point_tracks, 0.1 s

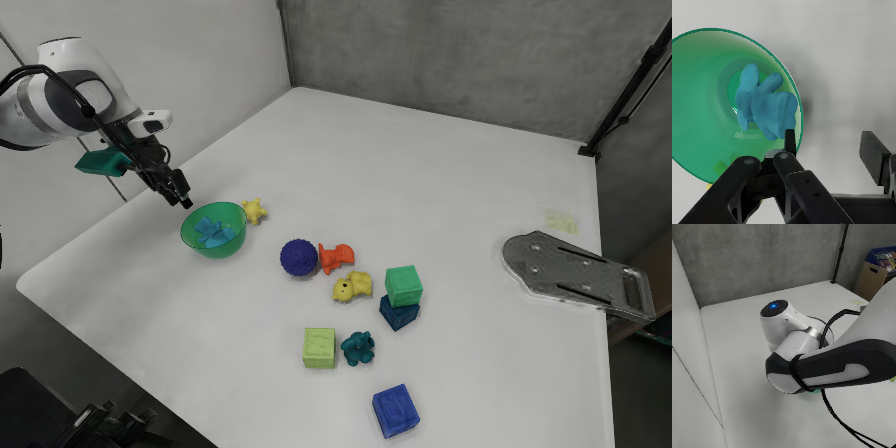R -373 -51 716, 23 73 65, -86 -16 48, 52. Camera 584, -4 -68 -73
0: (148.4, 159.1, 0.638)
1: (189.5, 204.5, 0.699)
2: (171.1, 200.9, 0.733)

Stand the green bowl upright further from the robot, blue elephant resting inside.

0: (129.3, 133.2, 0.600)
1: (179.1, 184.8, 0.648)
2: (152.2, 181.0, 0.702)
